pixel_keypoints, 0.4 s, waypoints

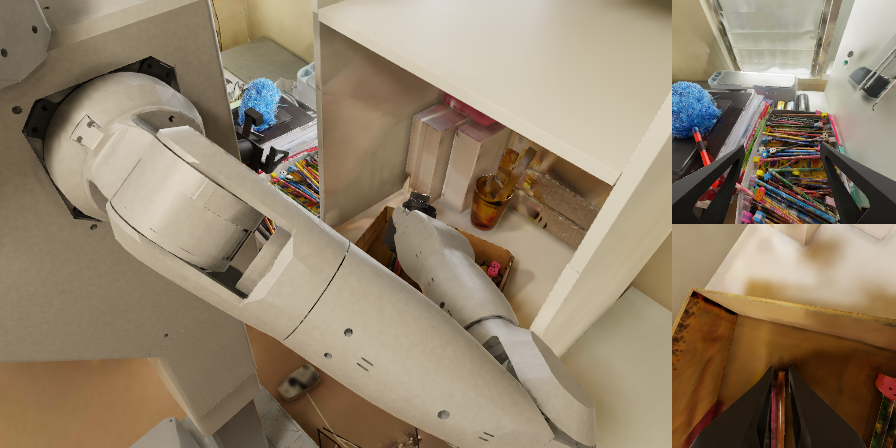R 160 50 1079, 4 26 97, 96 27 -11, 19. L -161 -197 1187, 64 -24 73, 72 53 -45, 89. Camera 1053, 0 -68 -73

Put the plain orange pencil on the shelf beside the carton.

R574514500559528501578535500
